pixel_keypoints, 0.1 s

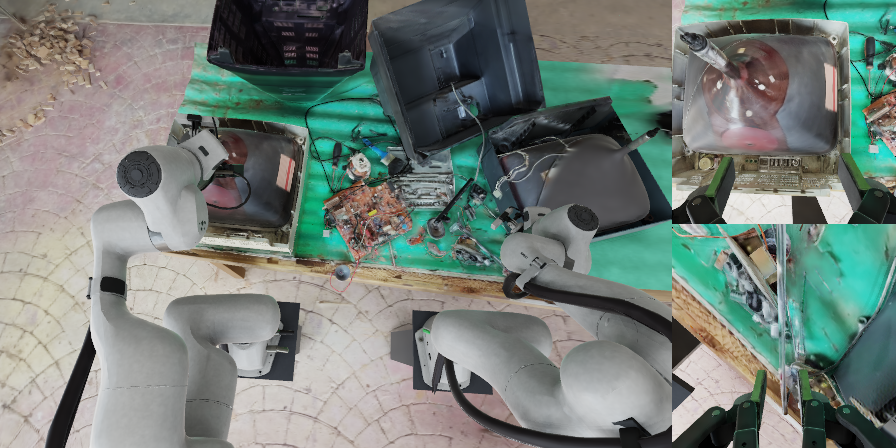R 537 96 1079, -2 32 95, 72 -65 24, 33. L -289 -137 845, 0 -19 98, 100 7 1, 91. Camera 1172, 1 -32 -95

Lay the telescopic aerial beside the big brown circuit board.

R691531505664556504676535506
